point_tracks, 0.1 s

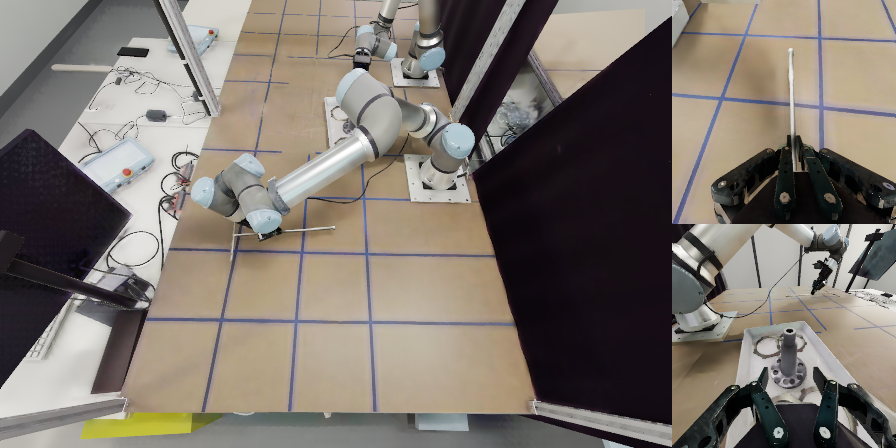R 93 -566 1220, -14 99 3, -99 -14 4, 72. L -210 26 955, 47 37 80, 10 88 -46, 11. Camera 914, 3 -47 -88
0: (359.9, 74.5, 1.216)
1: (366.2, 102.1, 1.219)
2: (346.3, 99.6, 1.222)
10: (253.5, 218.3, 0.859)
11: (277.6, 235.0, 0.948)
12: (277.6, 227.3, 0.962)

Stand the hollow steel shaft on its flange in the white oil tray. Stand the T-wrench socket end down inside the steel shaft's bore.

0: (361.4, 73.0, 1.216)
1: (366.6, 100.8, 1.217)
2: (346.8, 97.8, 1.223)
10: (253.5, 218.3, 0.859)
11: (277.6, 233.6, 0.951)
12: (277.6, 228.6, 0.960)
